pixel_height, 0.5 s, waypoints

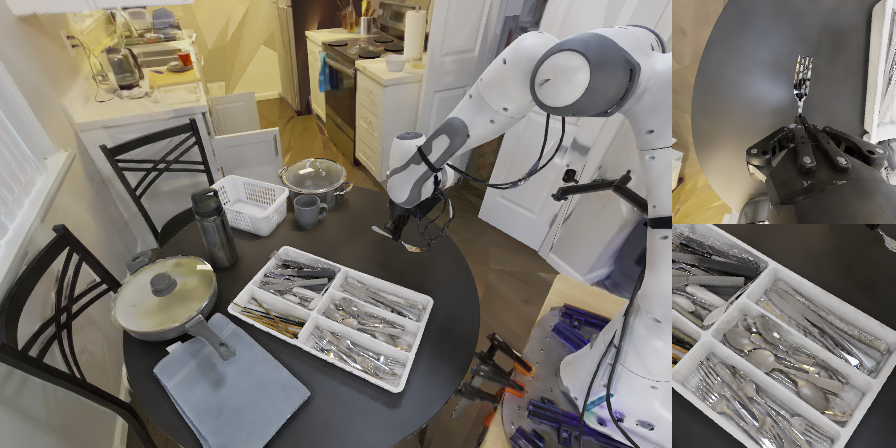R 178 712 789, 0 100 -1, -65 -1 -76, 5. Camera 793, -2 64 77, 100 2 0

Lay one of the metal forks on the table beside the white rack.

R392246021501500500495
